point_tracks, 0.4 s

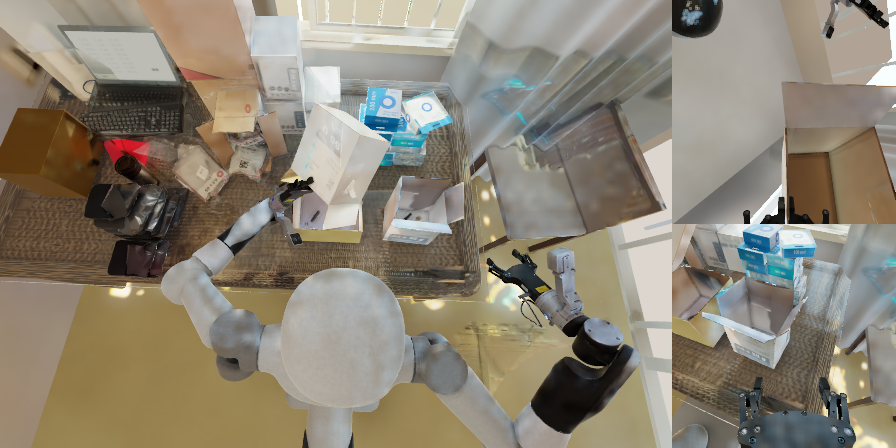R 452 95 777, -25 -56 79, 95 -29 9, 69. L -70 -125 836, 66 -32 -67, 69 -8 72, 3. Camera 1119, 0 -30 -95
0: (540.3, 292.7, 0.682)
1: (489.2, 264.3, 0.773)
2: (519.1, 254.1, 0.781)
10: (288.7, 196.9, 0.917)
11: (314.7, 180.9, 0.845)
12: (308.7, 180.7, 0.828)

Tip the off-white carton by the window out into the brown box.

10: (288.7, 197.5, 0.914)
11: (314.7, 181.1, 0.842)
12: (309.5, 180.8, 0.827)
